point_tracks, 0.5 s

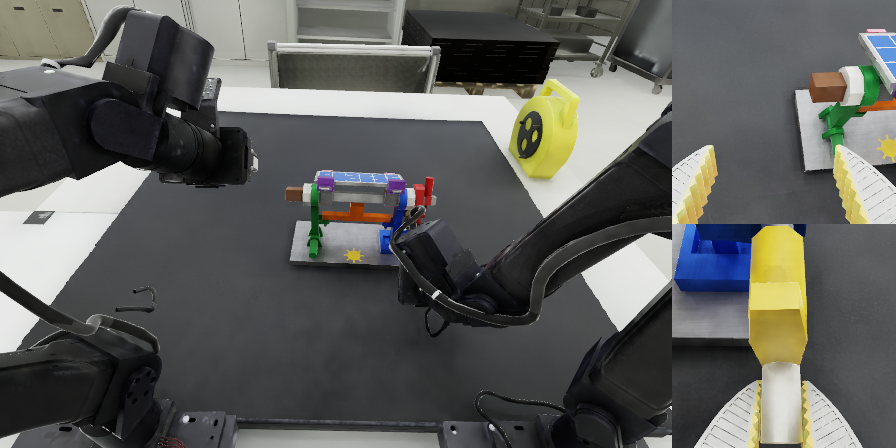R 148 89 637, -2 -2 100, 100 3 2, 14. L -145 -82 501, 13 -2 99, 99 3 -13, 49. Camera 522, 4 -76 -65
0: (438.9, 286.7, 0.517)
1: (409.0, 273.3, 0.637)
2: (427.8, 273.9, 0.638)
10: (186.4, 149.0, 0.382)
11: (256.8, 165.6, 0.496)
12: (209.8, 165.2, 0.505)

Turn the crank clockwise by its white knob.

0: (446.1, 283.0, 0.515)
1: (416.6, 270.1, 0.635)
2: (433.1, 270.9, 0.635)
10: (186.5, 148.9, 0.382)
11: (257.0, 165.7, 0.497)
12: (209.5, 165.3, 0.506)
